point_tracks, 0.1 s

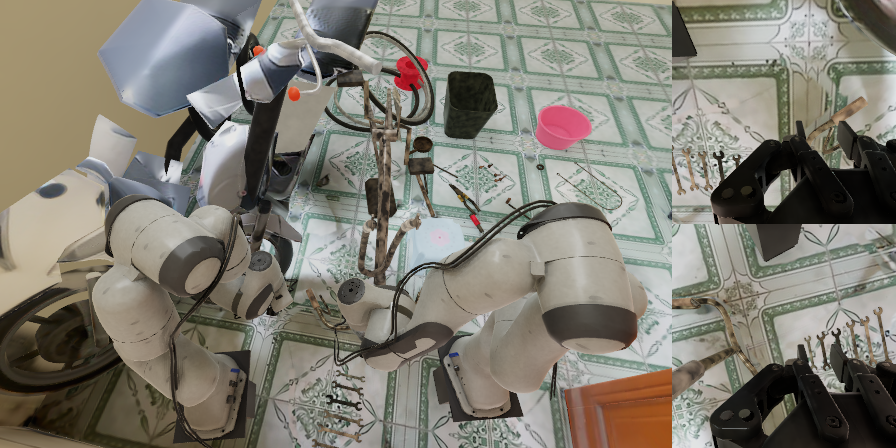R 125 368 1022, 27 63 73, -41 76 -51, 29. L -196 280 1191, 2 53 85, 20 -83 52, 39. Camera 1434, -2 -53 -85
0: (369.9, 330.2, 0.934)
1: (380.4, 338.7, 1.034)
2: (374.7, 354.0, 1.009)
10: (274.2, 291.3, 1.089)
11: (282.6, 295.8, 1.206)
12: (277.7, 311.8, 1.175)

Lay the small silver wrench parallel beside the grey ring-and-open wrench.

0: (394.9, 319.5, 0.870)
1: (404.5, 328.4, 0.970)
2: (398.3, 344.7, 0.947)
10: (274.3, 291.3, 1.089)
11: (282.6, 295.9, 1.206)
12: (277.8, 311.8, 1.176)
